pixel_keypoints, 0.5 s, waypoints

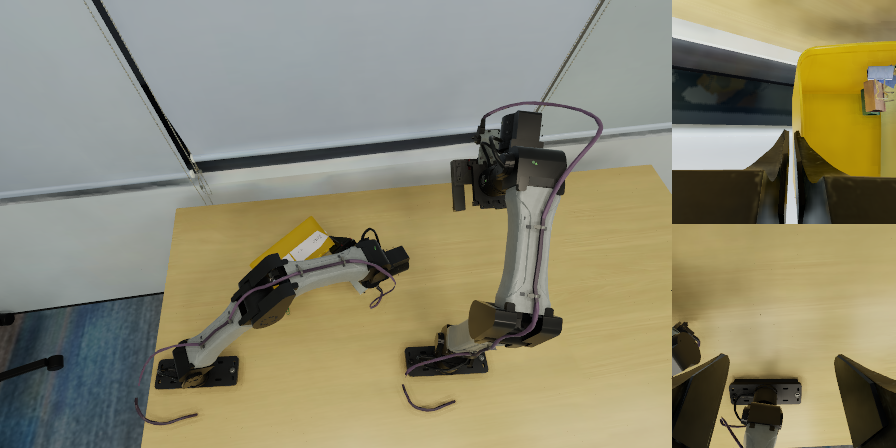R 303 -43 796, 0 3 100, 100 -5 1, 87. L -9 48 1003, -38 -25 89, -77 62 -16, 4. Camera 998, -1 -50 -87

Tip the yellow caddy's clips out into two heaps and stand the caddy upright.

R664463500 L516560498492533492497528490
